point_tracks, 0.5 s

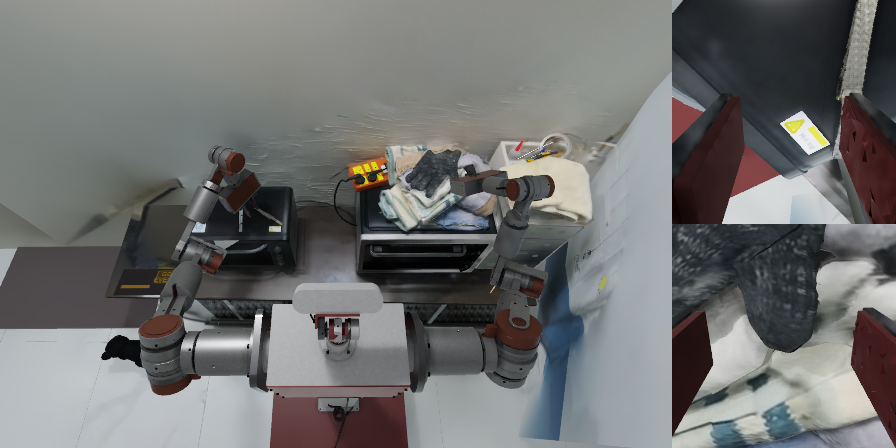R 430 -156 1296, -19 -21 96, 96 -25 14, 51. L -327 -54 1451, 20 57 79, 57 -72 38, 35. Camera 1618, -1 -48 -88
0: (479.3, 182.8, 1.181)
1: (450.6, 181.5, 1.291)
2: (469.1, 176.7, 1.301)
10: (239.5, 190.1, 1.355)
11: (256.5, 205.1, 1.461)
12: (247.2, 215.1, 1.440)

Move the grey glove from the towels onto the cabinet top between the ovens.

0: (478.2, 182.6, 1.189)
1: (449.7, 181.4, 1.300)
2: (468.4, 176.6, 1.309)
10: (232.3, 191.7, 1.321)
11: (250.2, 207.0, 1.427)
12: (240.9, 217.0, 1.406)
